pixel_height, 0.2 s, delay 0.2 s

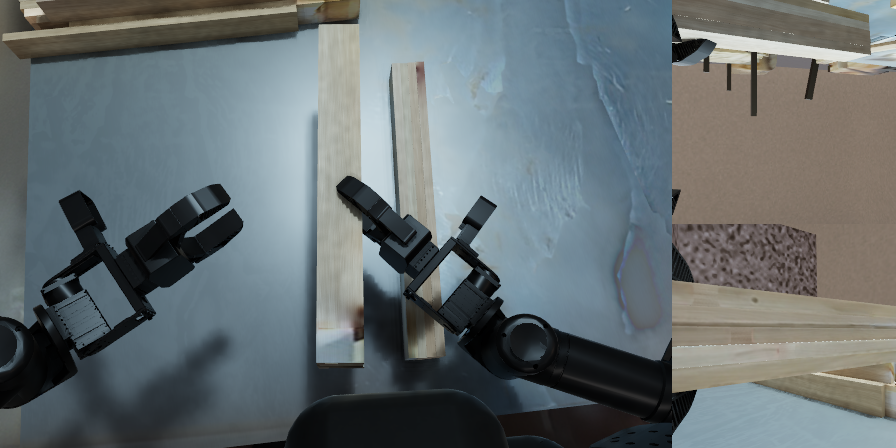R 9 838 280, -74 3 68, 2 100 -3, 66. L -114 714 230, 80 0 60, -1 -100 0, 94. Camera 1012, 0 96 27, 100 0 0

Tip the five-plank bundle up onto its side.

R341187187503500502458 L243199298500500500499
